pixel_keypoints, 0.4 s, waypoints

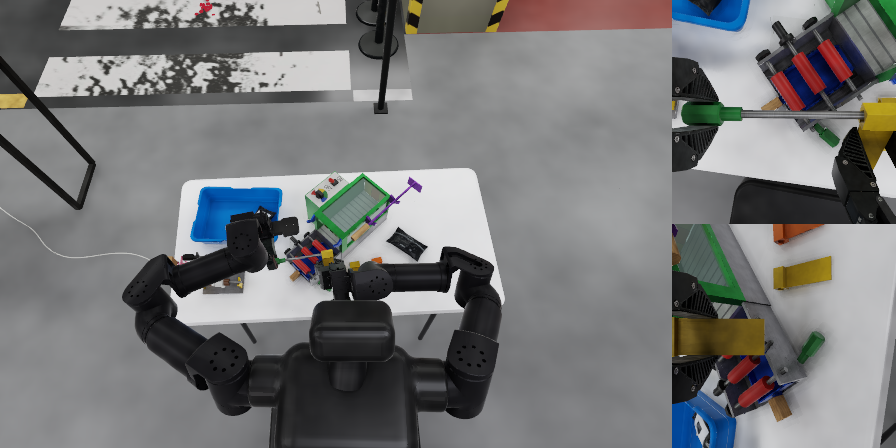R -23 130 1281, -10 -14 98, -98 16 -8, 35. L -201 119 1259, 5 47 88, 17 87 -47, 24. Camera 1377, -1 -47 -88

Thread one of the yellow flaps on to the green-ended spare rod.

R486576499491561499478564499 L430532500438562503437549497
